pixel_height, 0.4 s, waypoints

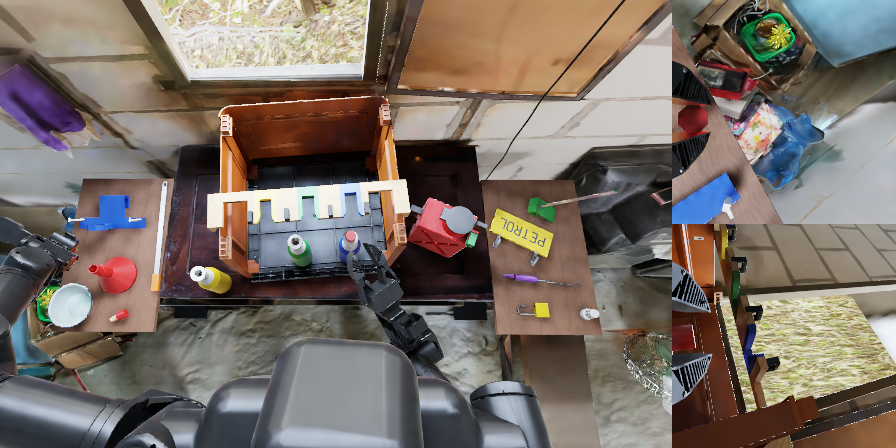R 49 825 175, -44 -48 76, 82 14 56, 34. L -752 999 221, -44 87 25, 50 0 87, 22. Camera 1049, -1 96 28, 100 1 0

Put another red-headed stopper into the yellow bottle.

R354260193485477517539 L060247076500499500478
